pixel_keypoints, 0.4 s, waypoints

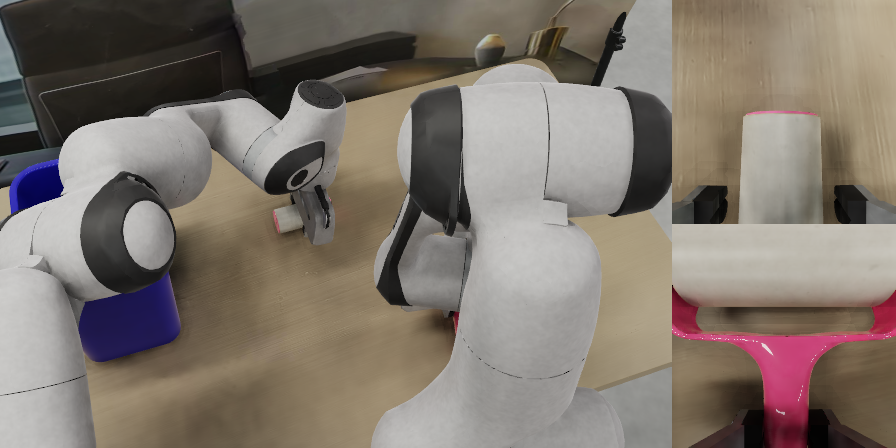R 197 134 1203, 1 63 77, 99 -12 9, 23. L -59 -19 1316, -13 60 79, -32 -78 54, 60. Camera 1098, 0 -57 -82

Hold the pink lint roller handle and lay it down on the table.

R632558509617627508629624507 L474416500460456501474513499
